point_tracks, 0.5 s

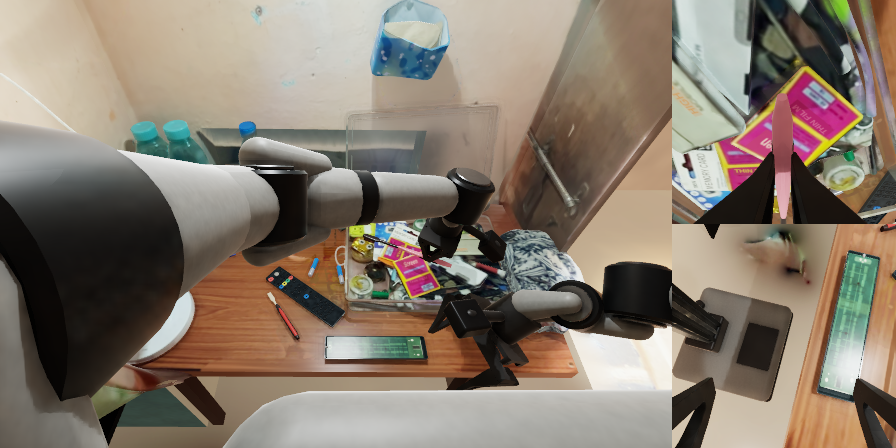R 174 203 509, -62 65 44, -25 -70 67, 89. L 188 63 667, -10 66 74, -47 63 -62, 10. Base. Camera 619, 0 -70 -72
0: (516.4, 315.0, 0.456)
1: (467.8, 393.4, 0.473)
2: (433.2, 324.3, 0.546)
10: (450.4, 214.5, 0.577)
11: (427.2, 260.5, 0.657)
12: (431.5, 250.3, 0.676)
base: (0.000, 0.000, 0.000)

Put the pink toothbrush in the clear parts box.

0: (516.4, 314.9, 0.456)
1: (467.8, 393.3, 0.472)
2: (433.2, 324.3, 0.546)
10: (470.0, 228.9, 0.585)
11: (446.1, 272.6, 0.665)
12: (447.3, 265.2, 0.678)
base: (0.000, 0.000, -0.003)
